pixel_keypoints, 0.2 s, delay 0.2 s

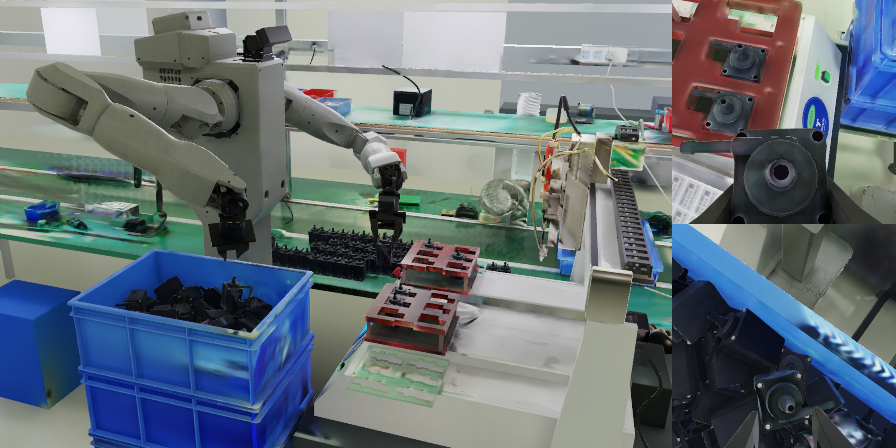R -256 76 1560, -15 64 76, 96 -11 27, 28. L 133 58 1746, -12 91 -41, -99 -7 14, 42. Camera 1017, 0 -94 -34

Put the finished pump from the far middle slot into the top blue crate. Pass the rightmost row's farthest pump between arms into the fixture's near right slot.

R427498485417541493441537489 L560481440543543442562545439
